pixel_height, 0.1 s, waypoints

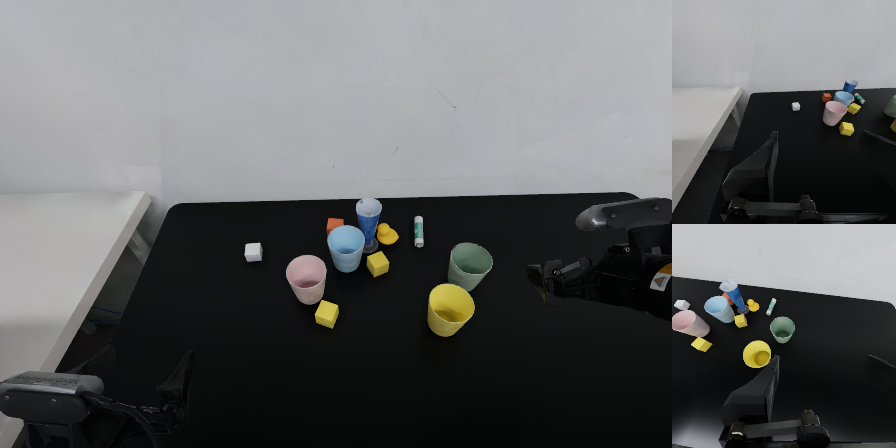R 304 397 259, -6 74 67, 99 -4 14, 100. L -249 424 153, 9 35 93, 100 -2 -9, 100. Camera 629, -3 75 66, 100 4 0

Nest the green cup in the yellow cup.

R553257221491496500500
